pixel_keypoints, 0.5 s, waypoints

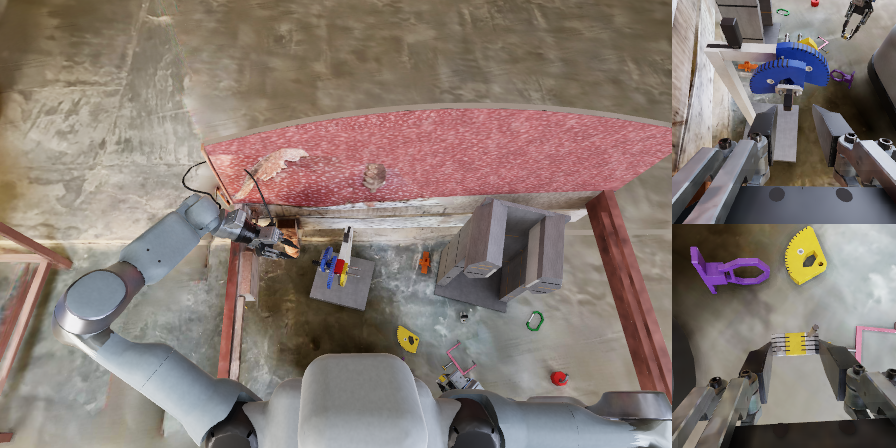R 359 524 1323, -32 2 95, 75 -61 27, 40. L -120 84 1147, 76 37 54, -16 91 -39, 30. Camera 1549, 0 -40 -91

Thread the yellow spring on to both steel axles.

R610706470585696474589689467 L424521500457557498461529501
